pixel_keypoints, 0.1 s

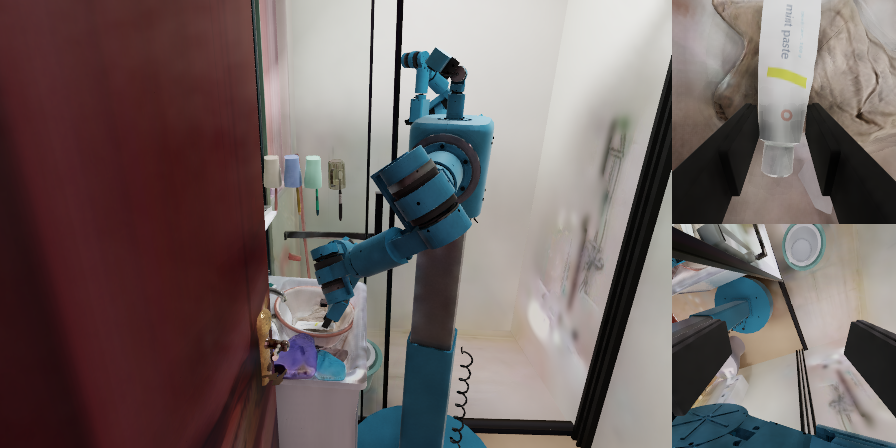R 322 -333 1598, -2 95 30, 40 -27 88, 72. L -34 352 1459, -42 80 43, 13 -42 90, 31. Camera 795, 0 -94 -34

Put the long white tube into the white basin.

R583328500 L505609500492637504490654496
